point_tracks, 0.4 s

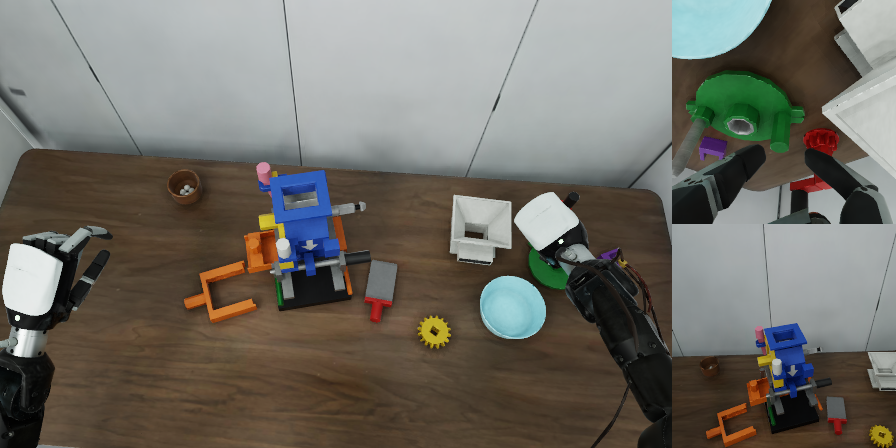R 379 29 1020, 43 15 89, -61 -67 41, 29, tips -4 132 181, -6 178 177, -16 123 108, -30 128 112, -51 130 118. L -350 32 827, 51 -30 81, 31 -81 -49, 20, tips 45 142 167, 43 180 163, 39 129 100, 54 131 101, 76 130 103. Camera 1005, 0 -44 -90
0: (531.5, 230.4, 0.913)
1: (548.9, 248.5, 1.010)
2: (528.9, 230.6, 1.030)
3: (-0.004, 0.132, 0.181)
4: (-0.006, 0.178, 0.177)
5: (-0.016, 0.123, 0.108)
6: (-0.030, 0.128, 0.112)
7: (-0.051, 0.130, 0.118)
10: (29.1, 274.5, 0.730)
11: (106.7, 234.6, 0.817)
12: (104.2, 255.5, 0.837)
13: (0.045, 0.142, 0.167)
14: (0.043, 0.180, 0.163)
15: (0.039, 0.129, 0.100)
16: (0.054, 0.131, 0.101)
17: (0.076, 0.130, 0.103)

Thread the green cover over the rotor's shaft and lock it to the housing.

0: (533.6, 230.6, 0.917)
1: (551.6, 249.7, 1.013)
2: (529.1, 229.2, 1.035)
10: (29.1, 274.4, 0.730)
11: (106.9, 233.1, 0.816)
12: (104.0, 256.6, 0.838)
13: (0.044, 0.143, 0.166)
14: (0.043, 0.179, 0.163)
